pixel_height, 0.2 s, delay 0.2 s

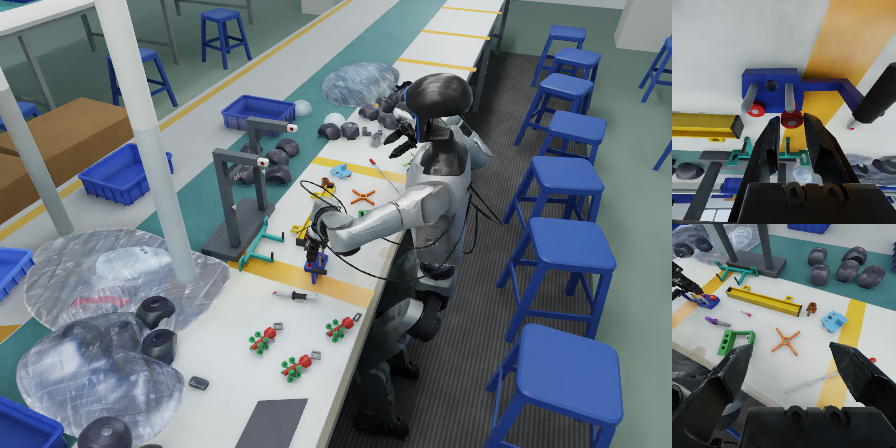R 162 717 1254, -80 60 -10, -8 6 100, 82. L -69 848 910, -26 96 6, -23 -1 -97, 22. Camera 893, 0 63 78, 100 0 0

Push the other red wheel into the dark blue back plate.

R389149176 L311258039500501500478
